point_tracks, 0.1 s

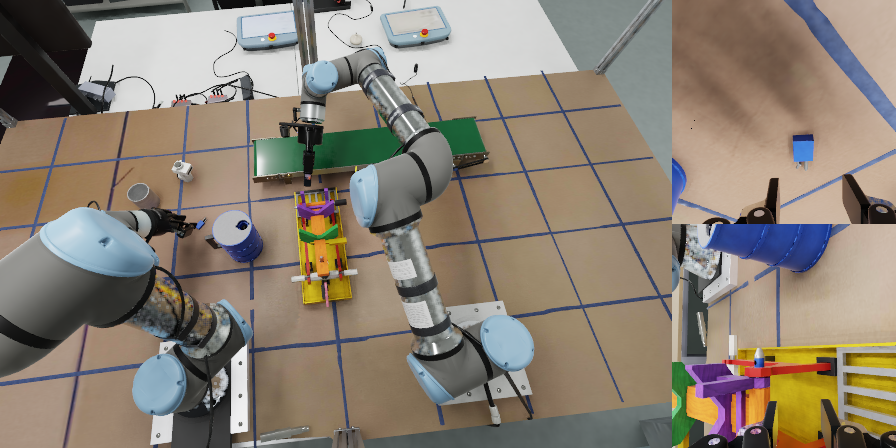R -88 -129 1044, -8 98 20, -7 -21 98, 32. L -467 -5 1067, 29 -2 96, -83 -51 24, 45. Camera 1019, -2 -42 -91
0: (309.9, 142.4, 1.020)
1: (307.2, 183.0, 1.018)
2: (307.5, 181.5, 1.069)
10: (157.9, 222.9, 0.952)
11: (180.5, 217.1, 1.075)
12: (195.5, 227.6, 1.060)

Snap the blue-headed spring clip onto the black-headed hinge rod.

0: (309.9, 142.3, 1.020)
1: (307.2, 182.9, 1.018)
2: (307.5, 181.5, 1.069)
10: (161.9, 224.4, 0.969)
11: (183.7, 218.5, 1.092)
12: (198.6, 228.9, 1.076)
